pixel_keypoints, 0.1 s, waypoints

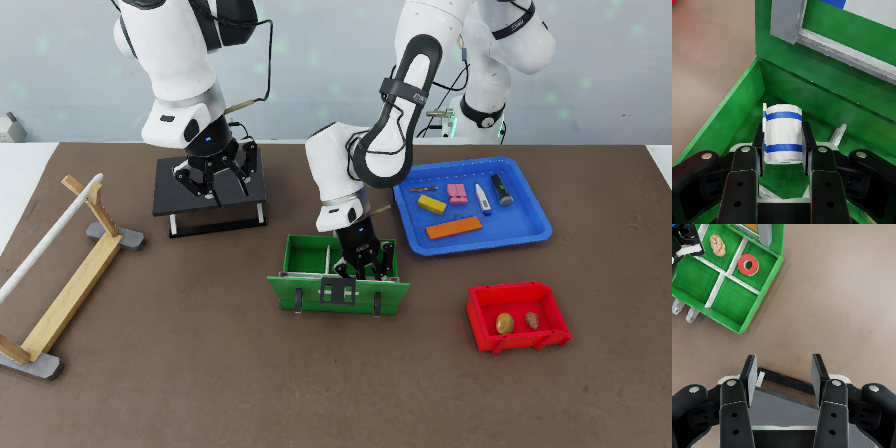R -184 -51 782, 13 67 73, -89 41 -21, 46. L 80 139 923, 31 92 24, -89 37 -27, 28. Camera 847, 1 -60 -80

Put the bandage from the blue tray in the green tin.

R373374500414445501376468499 L522519501534601504543595496
